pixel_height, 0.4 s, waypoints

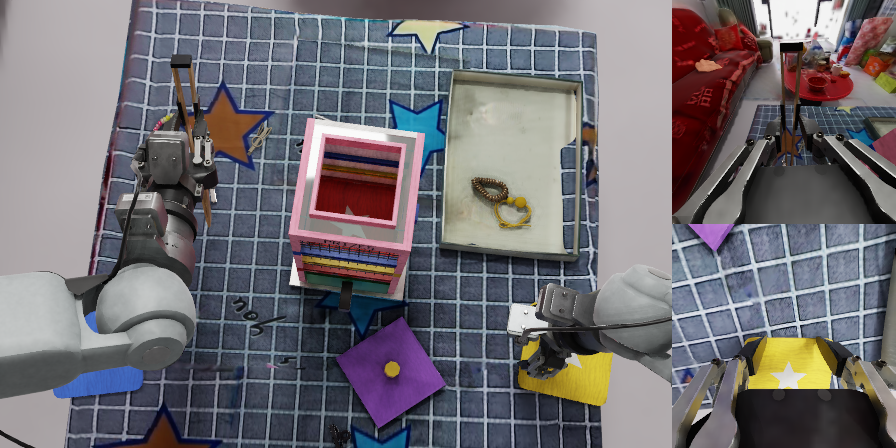R 277 1142 141, -16 99 3, 22 0 98, 70. L -180 887 384, 2 46 89, 100 -3 0, 23. Camera 1155, 0 96 27, 100 0 0

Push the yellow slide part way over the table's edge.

R531340010500501498501 L185099276510502503477
